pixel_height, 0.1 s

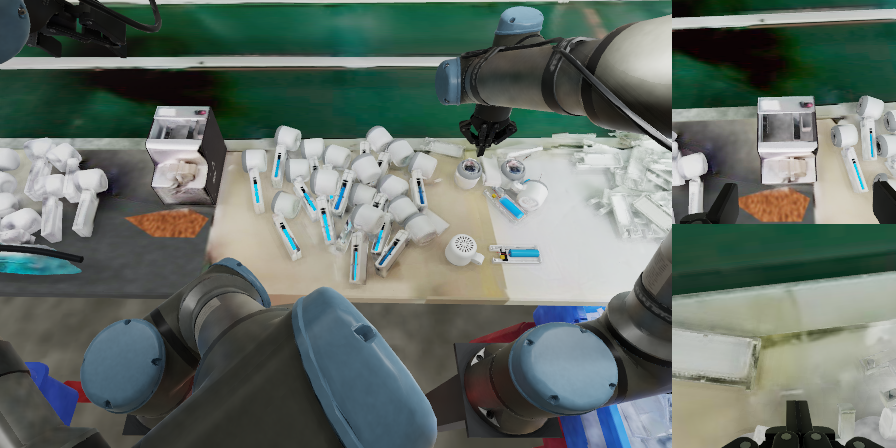R 352 719 631, 7 99 -12, 99 -8 -10, 1. L -340 336 477, 1 87 49, 100 0 -2, 88. Camera 764, 0 86 51, 100 0 0

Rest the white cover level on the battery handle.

R482146060500500500499
